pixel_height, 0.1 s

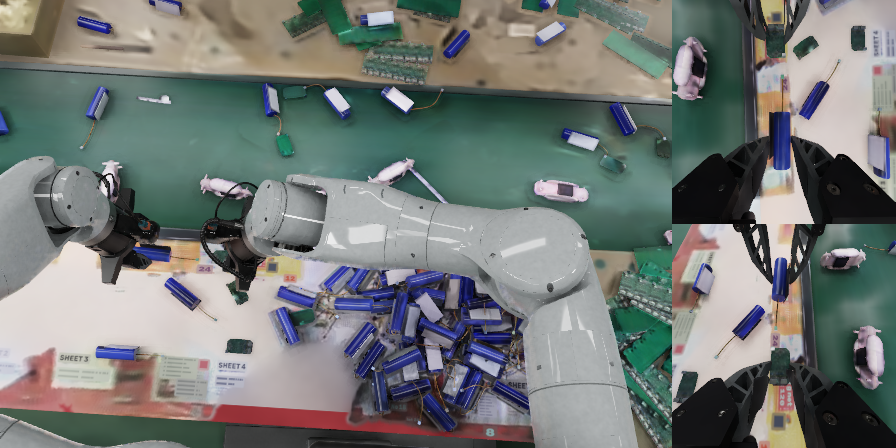R -176 981 279, -50 87 3, 6 0 100, 23. L -312 976 284, 21 98 -1, -10 1 -99, 22. Camera 1037, 0 95 32, 100 0 0

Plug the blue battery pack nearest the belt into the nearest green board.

R230256056500500500477 L150253061500500500478
